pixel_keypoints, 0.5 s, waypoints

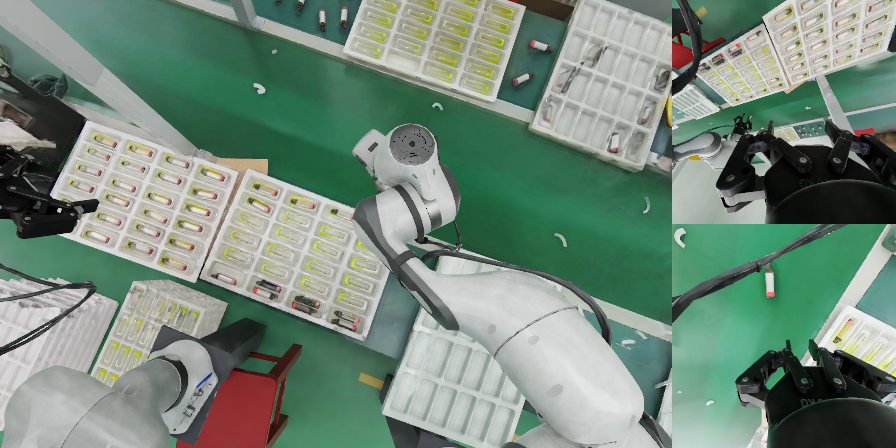R 112 -96 853, -1 7 100, 6 100 -7, 36. L -387 -59 508, 34 -21 92, -73 -67 12, 88. Camera 930, -1 -14 -99

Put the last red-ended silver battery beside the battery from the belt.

R597388513582395510584423512 L142457500
